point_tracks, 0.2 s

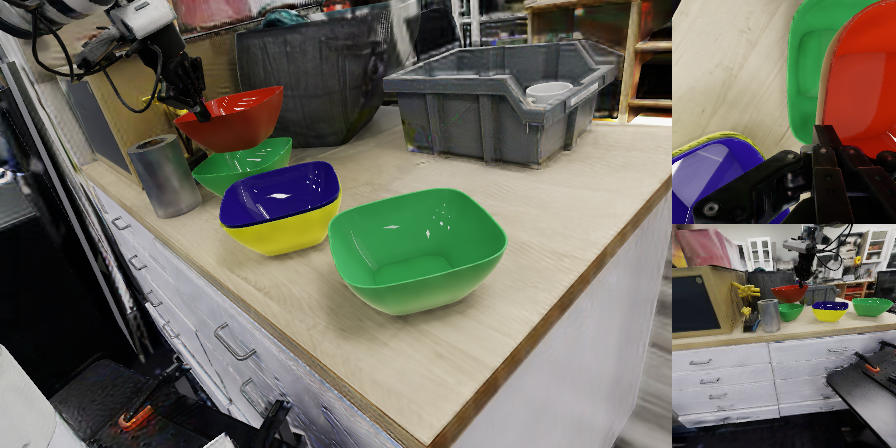R -242 -199 766, 30 66 69, 19 -75 63, 2. Camera 356, -20 -86 -48
0: (164.6, 52.7, 0.683)
1: (200.3, 118.3, 0.759)
2: (205.1, 111.2, 0.773)

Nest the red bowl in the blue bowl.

0: (165.9, 51.2, 0.685)
1: (199.7, 117.4, 0.761)
2: (203.9, 111.2, 0.774)
